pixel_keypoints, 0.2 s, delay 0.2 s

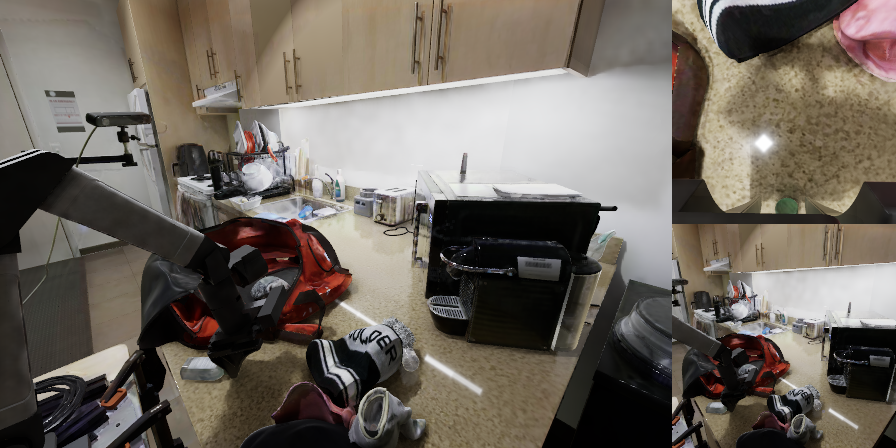R -201 283 569, 32 90 29, -7 33 -94, 42. Camera 471, -3 -94 -33

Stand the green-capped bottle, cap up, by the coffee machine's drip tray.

R393639491401697495391730504
